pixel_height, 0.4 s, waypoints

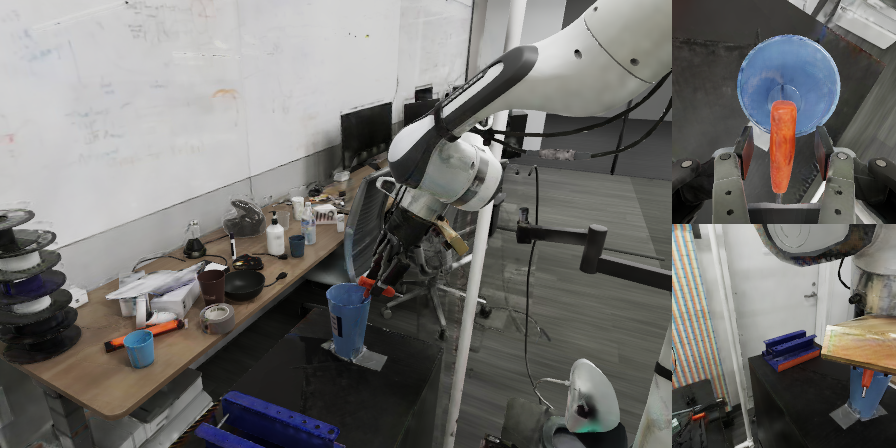R 74 425 736, -43 90 -3, -9 -2 100, 50. Camera 581, 0 37 93, 100 0 0

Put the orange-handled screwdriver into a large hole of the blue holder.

R375285157500499500455
